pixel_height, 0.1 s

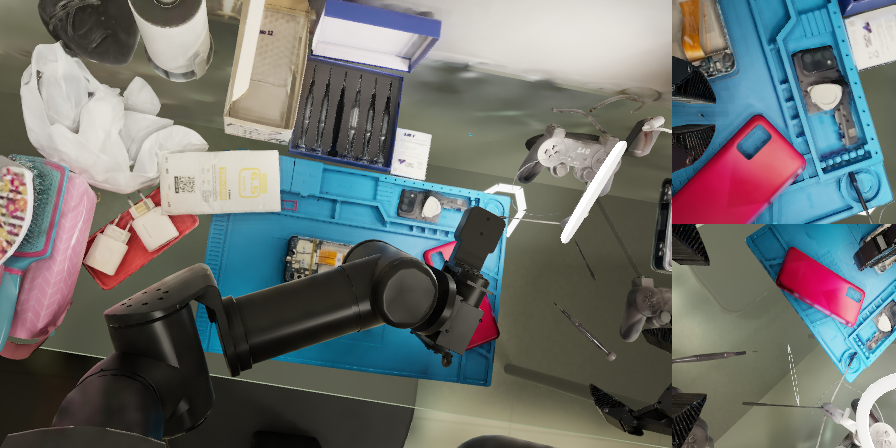R 537 880 -104, -28 91 32, 75 0 66, 105. L 269 967 5, 8 99 14, 90 -1 -43, 19. Camera 1001, 15 98 10, 99 -15 0

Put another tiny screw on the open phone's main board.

R613359120500500500500 L416283022501502501501
